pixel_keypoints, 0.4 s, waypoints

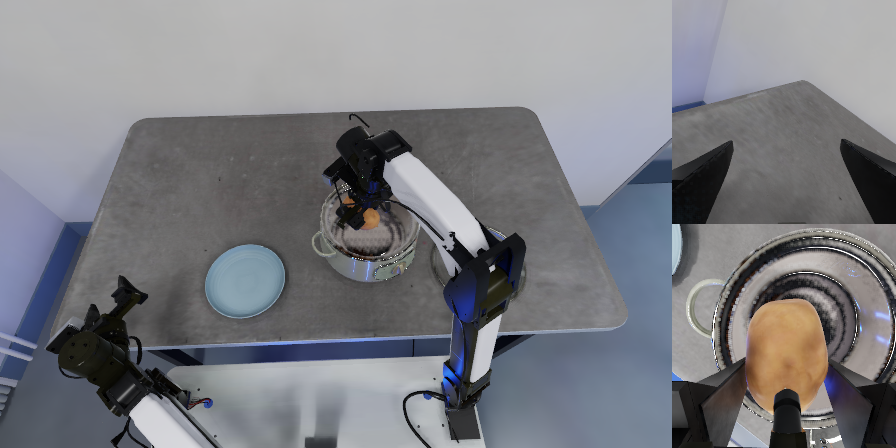R 59 -21 803, -7 39 92, 68 -66 33, 56. L -471 146 755, -45 -61 65, 73 -67 -13, 88. Camera 867, -1 -52 -85

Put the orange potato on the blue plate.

R467486478453525487463505475 L277676500
